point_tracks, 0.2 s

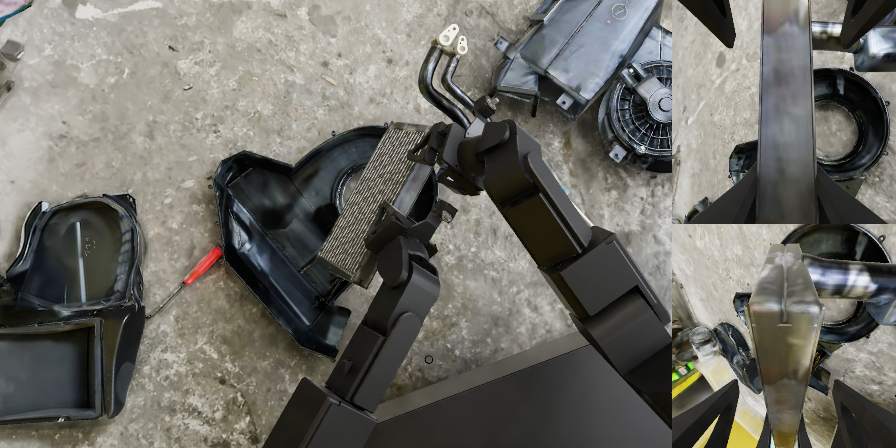R 148 -93 1212, -60 10 79, 73 46 50, 70. L 90 -18 1227, -12 -63 77, 74 46 49, 31. Camera 1465, 0 -12 -99
0: (485.5, 153.3, 1.116)
1: (409.5, 151.7, 1.189)
2: (447.3, 179.9, 1.234)
10: (405.7, 262.1, 1.135)
11: (402.5, 219.9, 1.239)
12: (380.5, 205.1, 1.214)

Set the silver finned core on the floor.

0: (474.1, 156.6, 1.122)
1: (399.3, 155.9, 1.195)
2: (437.4, 183.1, 1.240)
10: (405.6, 262.0, 1.134)
11: (395.8, 215.4, 1.231)
12: (387.2, 209.6, 1.222)
